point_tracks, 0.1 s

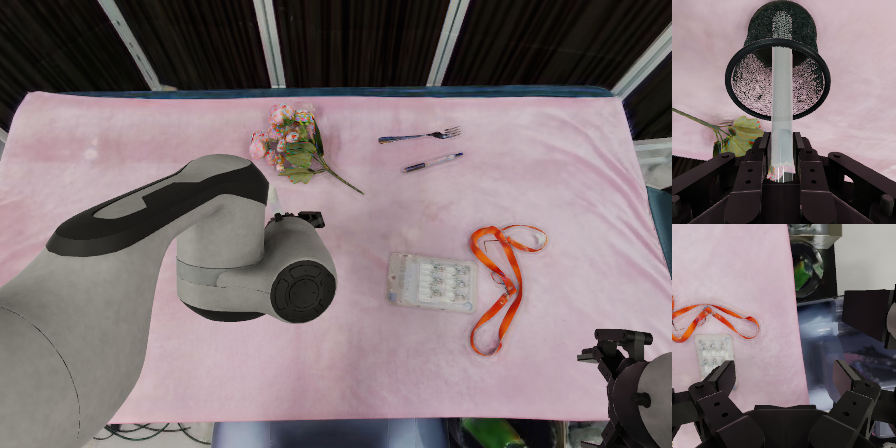R 288 201 494, 2 34 94, -15 93 -34, 85. L -95 -3 764, -19 -22 96, -93 35 -10, 20. Camera 850, -2 -35 -94
0: (662.5, 406.2, 0.382)
1: (587.6, 353.5, 0.512)
2: (592.4, 452.4, 0.477)
10: (287.5, 240.3, 0.649)
11: (271.2, 226.5, 0.762)
12: (292.5, 218.6, 0.766)

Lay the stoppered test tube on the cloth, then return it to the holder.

10: (288.9, 237.3, 0.651)
11: (277.2, 221.7, 0.765)
12: (288.0, 217.8, 0.767)
